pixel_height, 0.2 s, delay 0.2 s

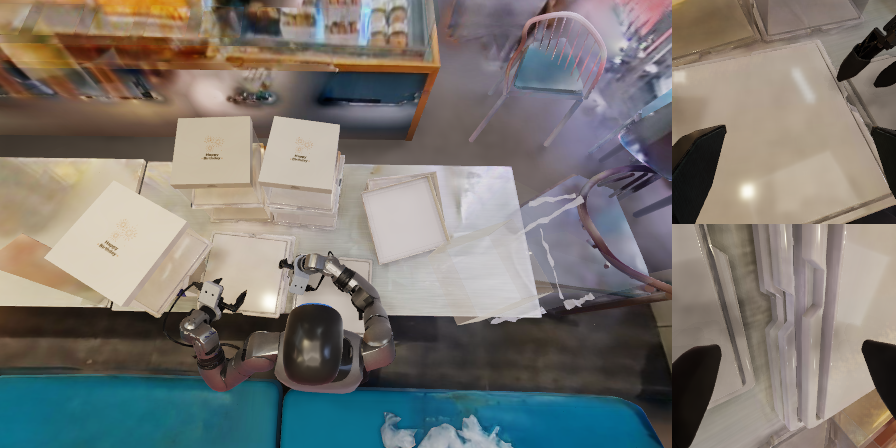R -143 1080 234, -49 87 4, -86 -49 15, 81. L -299 949 153, 36 57 74, 91 -4 -40, 82. Camera 1150, 1 94 35, 100 -1 0

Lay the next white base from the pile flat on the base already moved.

R282274071503493492501
